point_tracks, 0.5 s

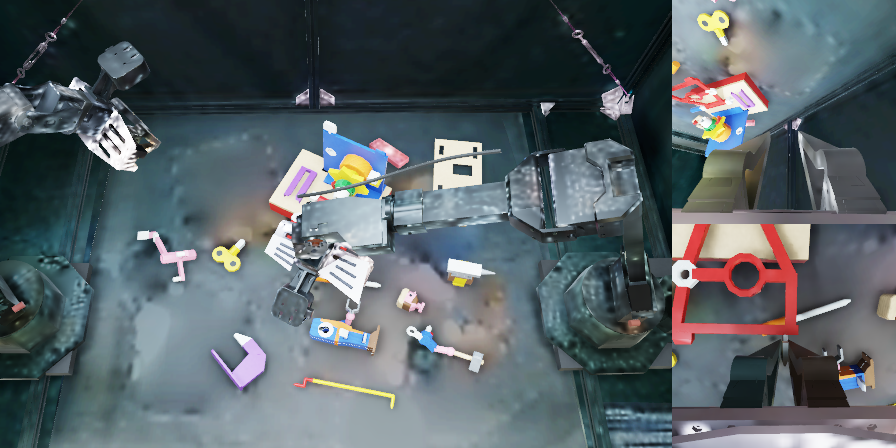R -15 70 957, 5 36 93, 90 40 -20, 5. L -273 -128 878, 47 1 88, -66 -66 36, 25. Camera 961, 1 -45 -89
0: (321.7, 243.4, 0.845)
1: (320.0, 264.8, 0.959)
2: (333.8, 271.2, 0.955)
10: (79.6, 123.0, 0.771)
11: (140.7, 127.0, 0.886)
12: (157.5, 146.0, 0.869)

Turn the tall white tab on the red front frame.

0: (341.2, 191.3, 0.815)
1: (332.3, 230.5, 0.921)
2: (344.0, 235.9, 0.917)
10: (79.6, 123.0, 0.771)
11: (140.5, 126.8, 0.886)
12: (157.7, 146.0, 0.869)
